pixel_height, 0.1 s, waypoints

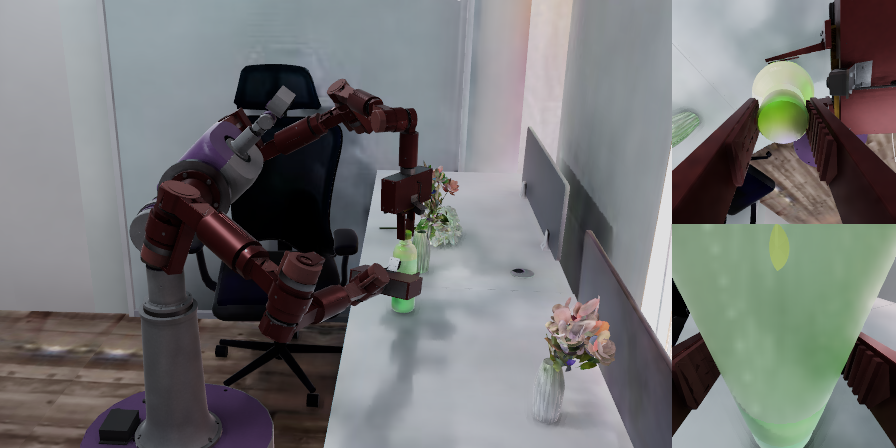R 179 802 1814, 48 21 85, 87 1 -49, 60. L 178 685 1813, 0 100 -1, -64 -1 -77, 29. Base. Camera 902, 0 34 94, 100 0 0

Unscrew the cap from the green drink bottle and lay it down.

R404275099500500501460 L406231221500498500471 B500500500
